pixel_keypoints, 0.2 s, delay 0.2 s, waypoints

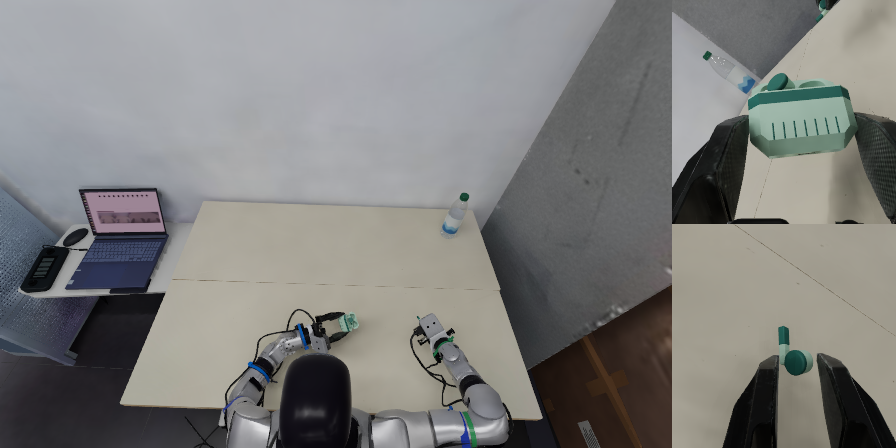R 274 305 964, -19 -27 94, 85 -53 2, 19. L 23 305 954, 94 -24 24, 20 96 18, 54. Camera 1008, 2 -65 -76

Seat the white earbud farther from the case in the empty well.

R601687483576653483582644482 L470667500509656496507641503
